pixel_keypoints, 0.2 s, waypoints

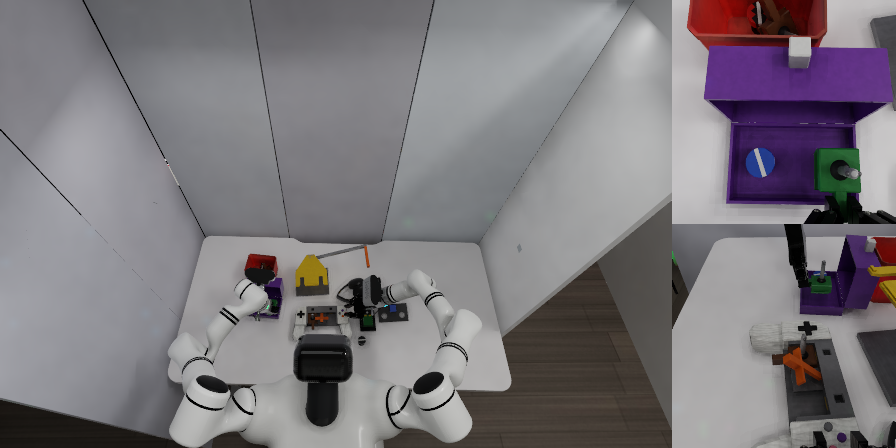R 45 312 1312, -68 40 62, 4 -82 57, 25. L -244 322 1329, 1 39 92, 99 9 -5, 10. Camera 1337, 1 -57 -82

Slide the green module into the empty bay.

R537615500512639498512617502 L434637469442645472437644471
